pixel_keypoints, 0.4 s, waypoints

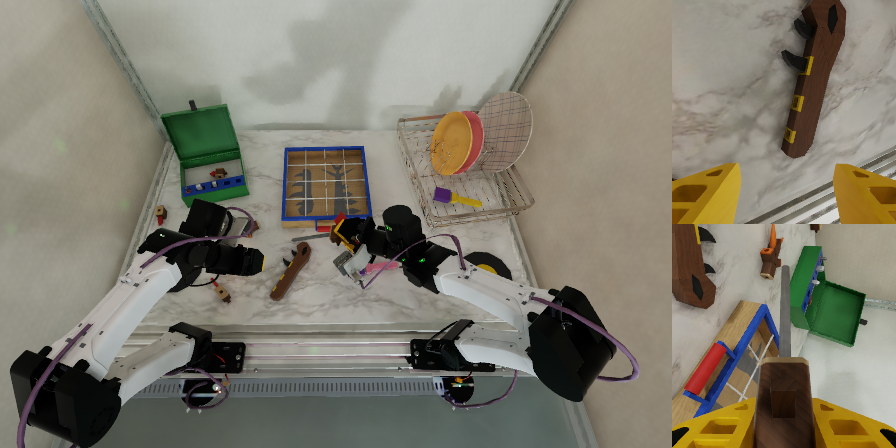R 12 22 771, -80 -19 57, -36 -61 -70, 22. L -208 94 774, 39 23 89, 91 3 -40, 46. Camera 854, 2 -51 -86

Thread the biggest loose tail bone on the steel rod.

R549531500507517491504510511 L367562506405572530376590489
